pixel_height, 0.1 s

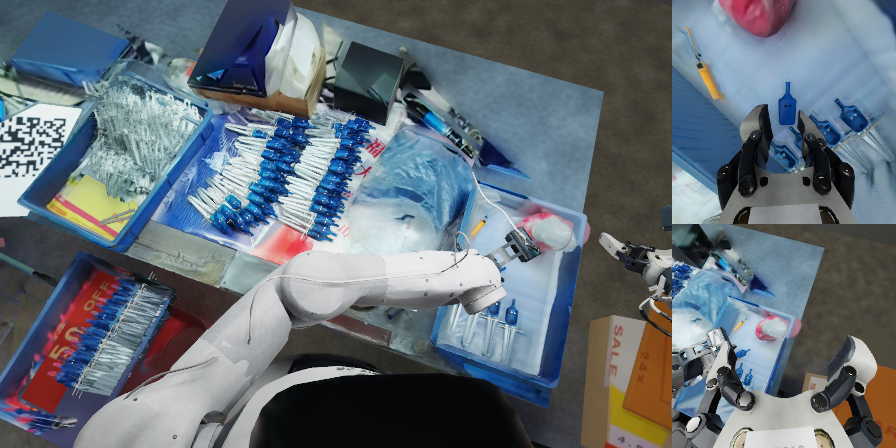R 537 734 246, 1 58 82, 100 0 -2, 126. L 354 968 232, 46 85 27, 50 0 -87, 35. Camera 1001, 0 94 34, 100 0 0

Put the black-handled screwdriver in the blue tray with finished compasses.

L490273032500500500501
